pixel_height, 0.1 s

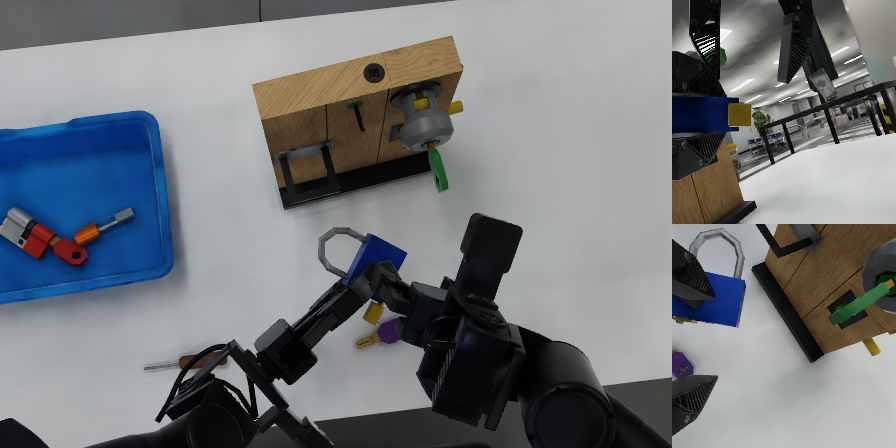R 94 986 152, -12 89 45, 94 24 -24, 68. L 40 1013 160, 74 -2 67, -19 95 25, 28. Camera 1178, 0 98 22, 100 0 0

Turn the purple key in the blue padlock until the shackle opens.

R418278187499488498499 L345278163499499500472
